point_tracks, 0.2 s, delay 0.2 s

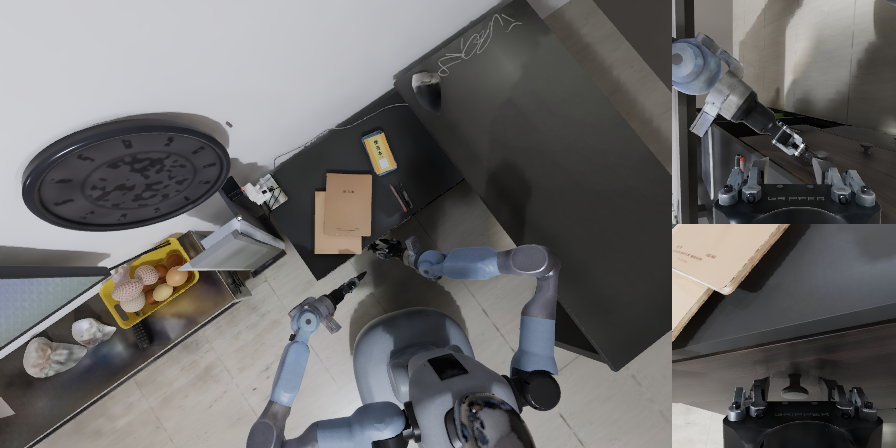R 163 83 1609, -60 -20 77, 74 -50 45, 55. L 95 191 1439, 66 -45 60, -43 43 79, 49. Camera 1518, -1 -12 -99
0: (396.2, 251.3, 1.516)
1: (368.9, 248.7, 1.592)
2: (381.5, 239.3, 1.625)
10: (340.3, 293.4, 1.367)
11: (357.1, 278.4, 1.466)
12: (366.0, 272.4, 1.411)

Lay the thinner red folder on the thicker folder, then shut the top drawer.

0: (396.5, 252.6, 1.520)
1: (369.3, 250.4, 1.596)
2: (382.2, 240.9, 1.631)
10: (340.4, 293.5, 1.366)
11: (357.2, 278.5, 1.466)
12: (366.2, 272.3, 1.411)
